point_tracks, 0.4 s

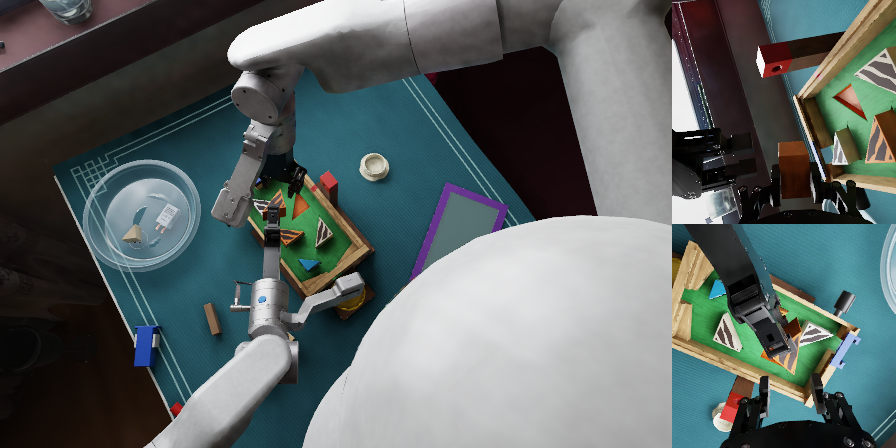R -95 -66 774, -7 41 91, -93 -37 9, 38. L -106 -12 802, -4 -82 58, -8 58 81, 27. Camera 916, 0 -26 -97
0: (275.5, 144.1, 0.664)
1: (295.0, 190.9, 0.771)
2: (263.0, 178.4, 0.776)
10: (271.6, 278.6, 0.733)
11: (274.9, 225.1, 0.821)
12: (274.1, 209.1, 0.783)

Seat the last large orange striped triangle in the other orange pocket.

0: (274.7, 139.0, 0.661)
1: (292.8, 187.4, 0.767)
2: (262.4, 172.5, 0.774)
10: (271.1, 268.4, 0.738)
11: (273.1, 213.9, 0.821)
12: (273.9, 201.7, 0.792)
